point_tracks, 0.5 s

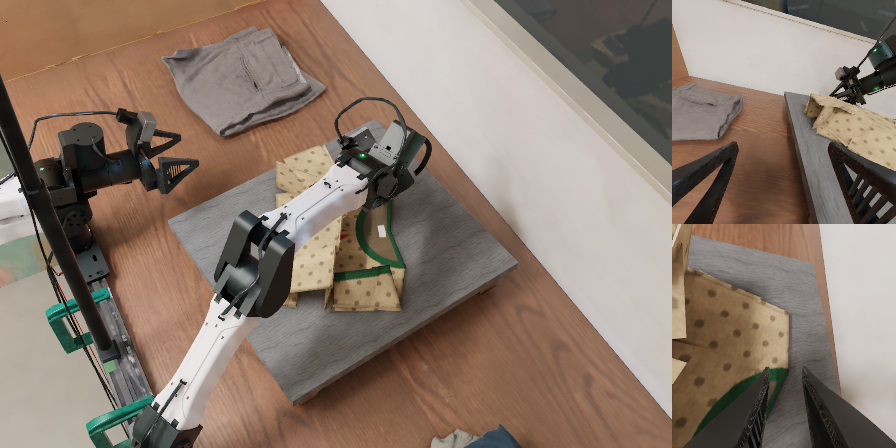R 85 -77 1440, 9 -4 100, 85 -52 -9, 33. L -283 -134 1437, 88 -27 39, 48 55 -68, 94. Camera 1221, 0 -61 -79
0: (380.1, 181.0, 1.320)
1: (369.9, 189.8, 1.442)
2: (394.1, 174.7, 1.437)
10: (118.7, 167.5, 1.390)
11: (193.7, 167.2, 1.398)
12: (172.6, 137.0, 1.476)

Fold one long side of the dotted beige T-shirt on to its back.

0: (378.7, 178.1, 1.358)
1: (371.2, 185.5, 1.480)
2: (392.0, 173.3, 1.475)
